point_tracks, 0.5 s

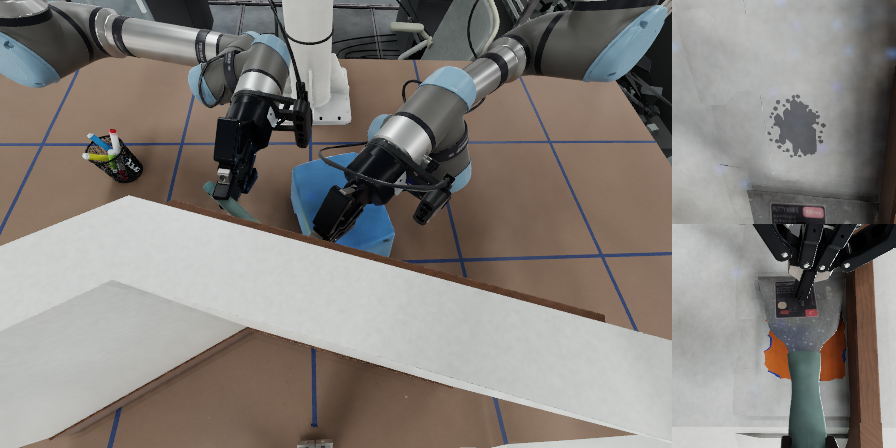R -156 -38 397, -12 90 -42, 5 -42 -91, 27. L -38 37 369, -66 74 -14, -9 -27 -96, 1. Camera 703, 5 -42 -91
0: (247.2, 132.6, 0.448)
1: (230.8, 204.8, 0.418)
2: (220.7, 188.2, 0.376)
10: (365.9, 186.1, 0.386)
11: (305.8, 250.4, 0.359)
12: (308.9, 253.1, 0.379)

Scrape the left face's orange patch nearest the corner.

0: (242.7, 131.2, 0.448)
1: (223.3, 199.0, 0.406)
2: (218.7, 191.8, 0.388)
10: (360.6, 185.2, 0.387)
11: (300.2, 249.3, 0.360)
12: (303.6, 252.0, 0.380)
